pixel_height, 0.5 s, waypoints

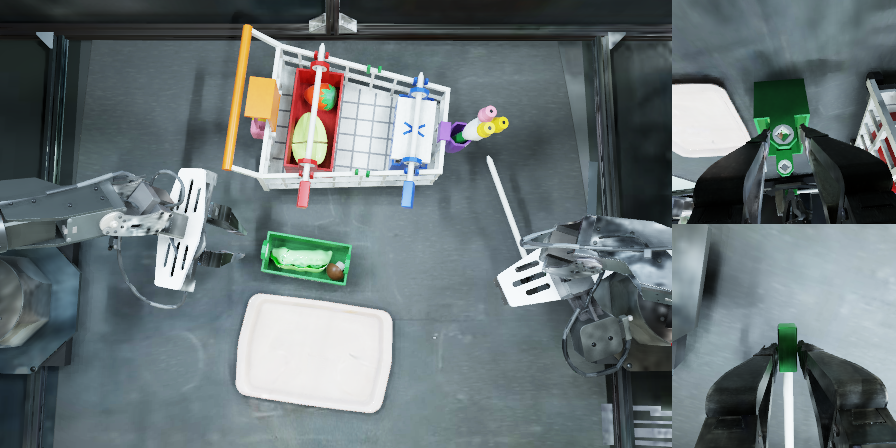R 287 785 25, 9 98 -18, -95 2 -33, 13. L -129 771 78, 46 88 -8, 17 0 99, 22. Camera 862, 1 99 14, 100 -1 0

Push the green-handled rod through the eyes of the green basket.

R533314075509467493487 L238243089500500500501
